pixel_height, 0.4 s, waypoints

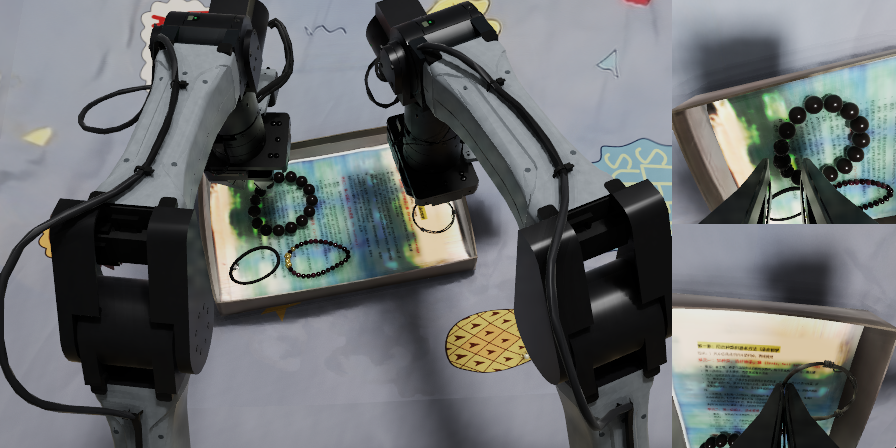R 63 785 388, 1 100 -6, 26 -6 -96, 3. L -132 797 418, 1 100 0, 100 -1 -4, 22. Camera 1122, -4 91 41, 100 5 0

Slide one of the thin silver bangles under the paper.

R503170363501500500497 L288170364496492493501
